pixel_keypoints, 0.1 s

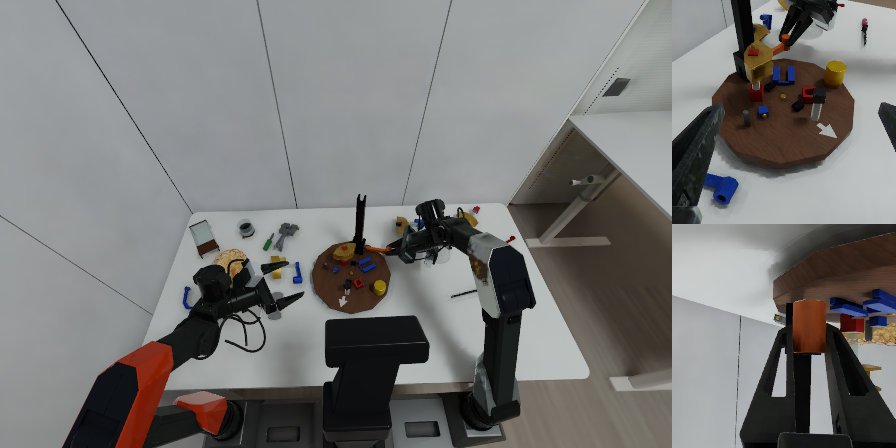R 165 80 897, -66 27 70, -29 77 -57, 17. L -109 135 713, 87 -26 42, 48 67 -56, 91. Camera 831, -2 -62 -79

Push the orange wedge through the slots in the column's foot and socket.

R586525501553534495551543506 L408608501466611498447554504
